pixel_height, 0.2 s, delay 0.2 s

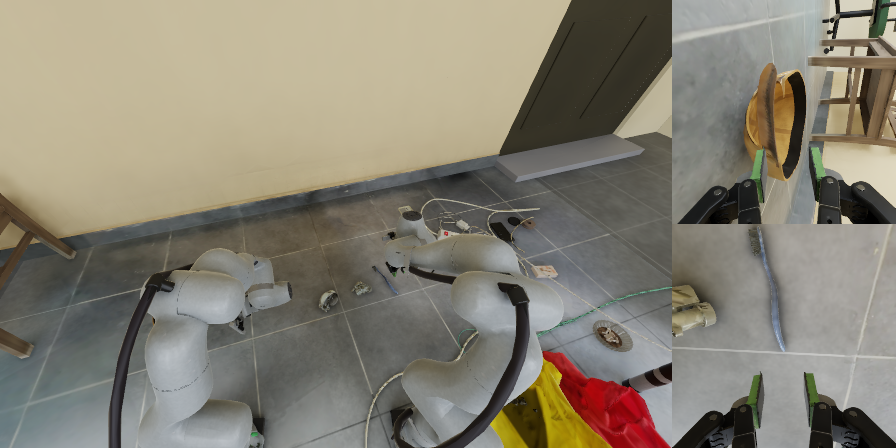R 264 1009 682, 1 100 -1, 93 -1 38, 40. L -514 1041 512, -95 30 -12, -29 -96 -4, 42. Camera 1154, -1 72 70, 100 1 0

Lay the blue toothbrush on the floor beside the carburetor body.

R398270147500500501499 L213312113500500500500
